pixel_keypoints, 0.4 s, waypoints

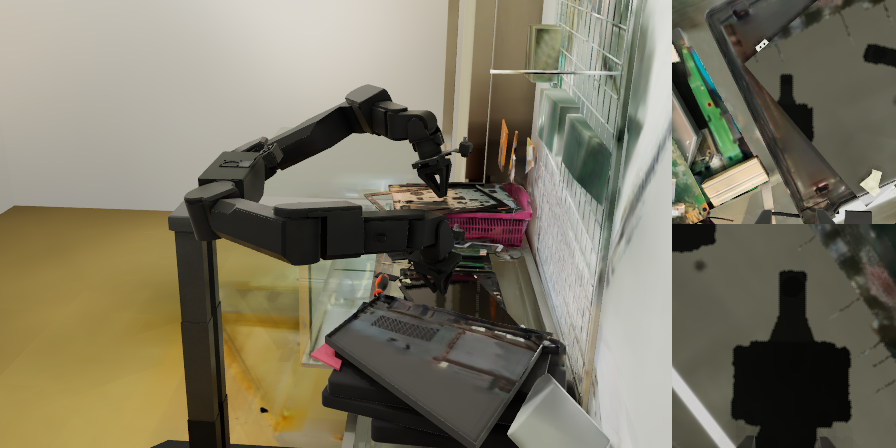R 229 144 1646, 19 83 52, 74 23 -63, 21. L 254 -77 1784, 30 94 15, -49 29 -82, 15. Base. Camera 759, 0 -94 -34

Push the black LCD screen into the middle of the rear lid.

R615540482617604481628612481 L603405486614479490617474487 B500500500
